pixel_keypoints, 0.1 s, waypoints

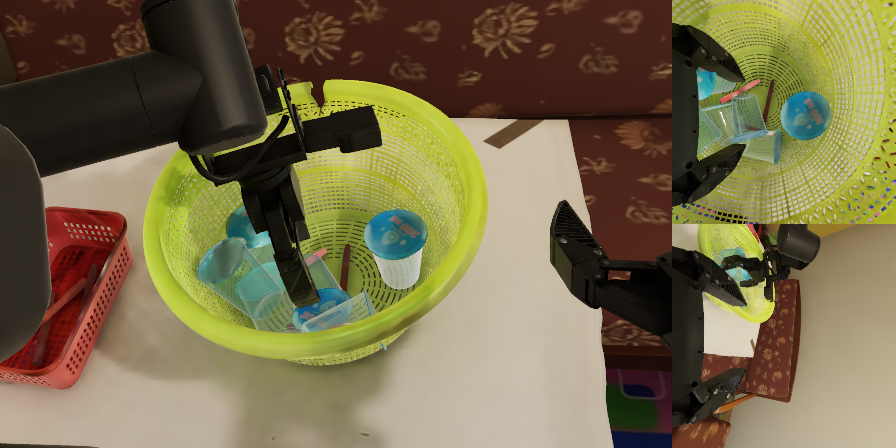R 224 -30 523, -12 -55 82, 98 -21 1, 108. L -31 65 801, 26 75 61, 13 59 -79, 108. Camera 698, -12 -62 -77

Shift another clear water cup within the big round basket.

L441465499477623520470548480
